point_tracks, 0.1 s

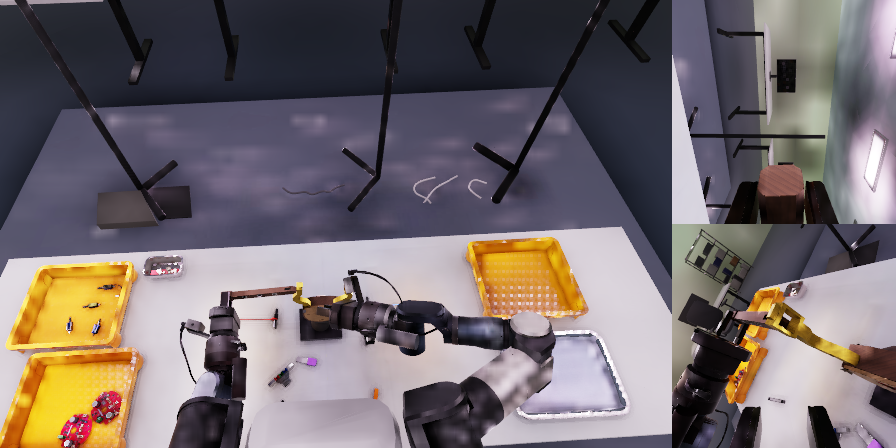R -36 232 1076, -88 -6 48, 47 5 88, 27. L -306 206 1113, -10 -80 59, 0 -59 -81, 26. Camera 1317, -1 -57 -82
0: (363.1, 317.4, 1.018)
1: (318.4, 311.0, 1.055)
2: (327.1, 308.5, 1.096)
10: (223.9, 339.1, 1.042)
11: (225.1, 293.7, 1.094)
12: (228.7, 301.0, 1.131)

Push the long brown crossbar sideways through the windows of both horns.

0: (363.1, 317.5, 1.018)
1: (318.5, 311.0, 1.055)
2: (327.0, 308.5, 1.096)
10: (226.8, 338.8, 1.043)
11: (229.3, 295.5, 1.105)
12: (230.9, 298.6, 1.121)
